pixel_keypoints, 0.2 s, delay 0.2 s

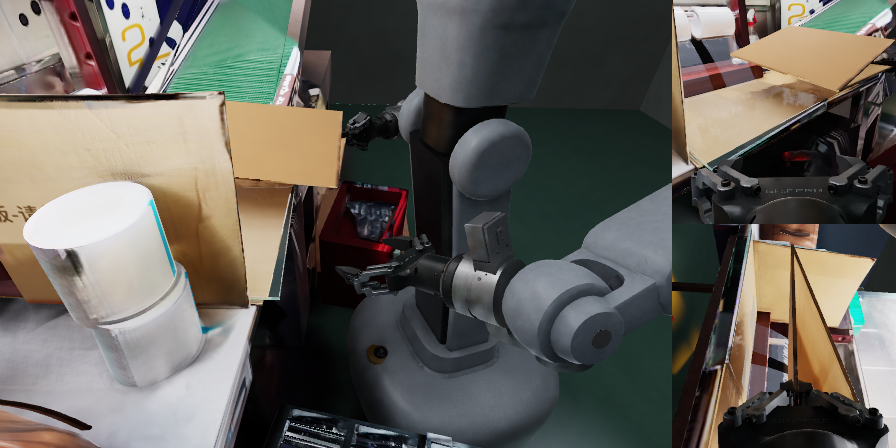R -16 -191 908, -79 31 -52, 7 -80 -59, 4. L 37 45 615, -63 -13 77, 75 -38 54, 100. Camera 470, 0 -81 -58

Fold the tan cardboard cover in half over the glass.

R531357496492376492492365497 L587579493552528496495580491
